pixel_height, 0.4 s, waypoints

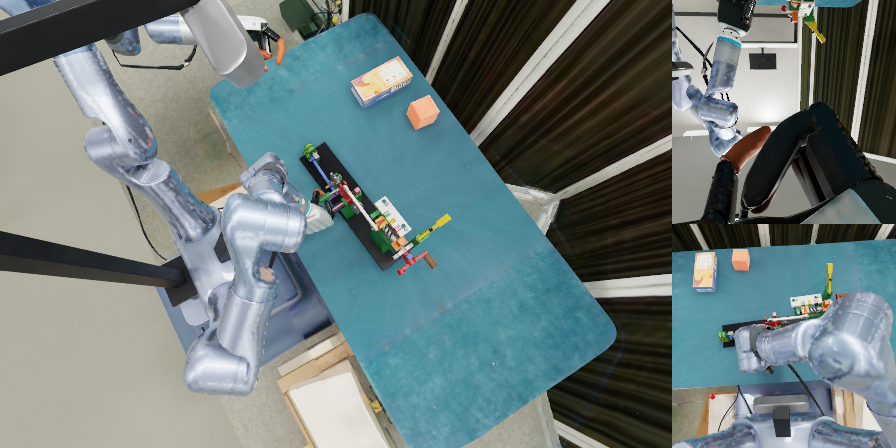R -34 885 289, 50 36 79, 41 71 -58, 15, tips -34 96 110, -57 111 137, -43 77 79, -57 76 66, -73 78 56. L -145 649 527, 59 3 -81, 81 -1 59, 24, tips 13 95 118, 35 122 141, 30 83 80, 44 81 69, 59 84 56. Camera 1051, 0 97 24, 100 0 0

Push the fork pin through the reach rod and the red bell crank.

R325197165501499499485t500500500 L272065402500500500504t500500500i500499500
